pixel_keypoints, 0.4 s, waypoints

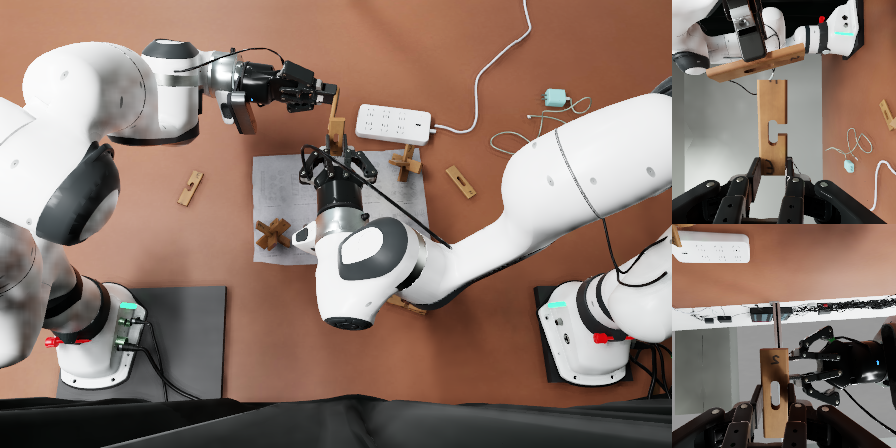R 0 -148 871, -4 -84 55, -100 1 -6, 27. L -11 -250 924, 99 15 -4, -1 32 95, 27. Camera 1102, 1 -33 -94

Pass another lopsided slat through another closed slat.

R500459506501381506490381507 L433293500494311486494302514
